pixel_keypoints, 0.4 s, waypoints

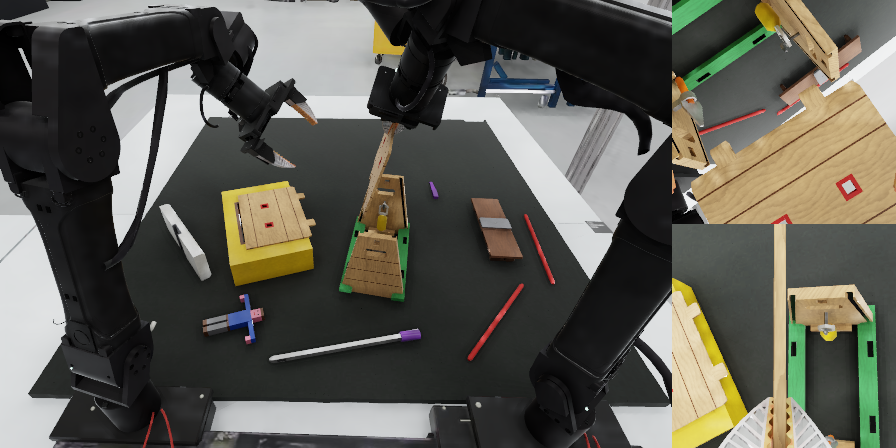R 91 -153 581, -10 26 96, 95 30 2, 4. L -65 -147 644, 71 47 53, 39 -88 26, 90. Camera 563, 0 -76 -65

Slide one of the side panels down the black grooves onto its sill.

R576298522549366517560371516 L407310500477337501450417499
